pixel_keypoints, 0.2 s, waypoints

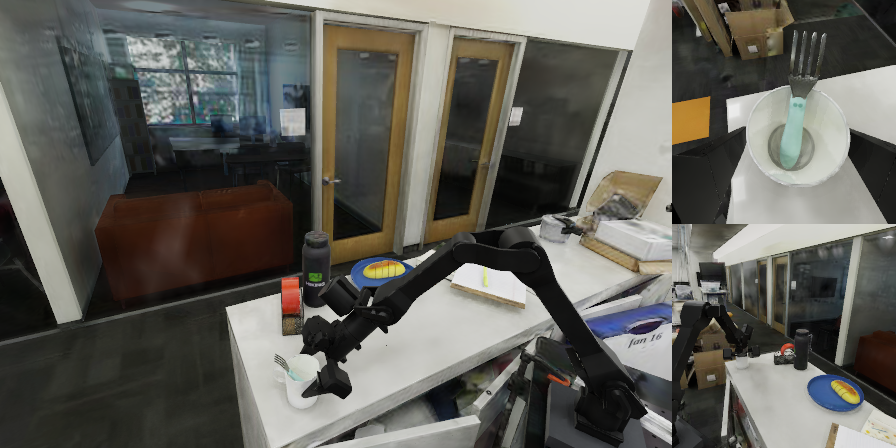R -67 317 682, -71 69 13, -22 -39 89, 86. Camera 622, 3 -92 -39

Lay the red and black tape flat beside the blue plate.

R511666498474756494467692502
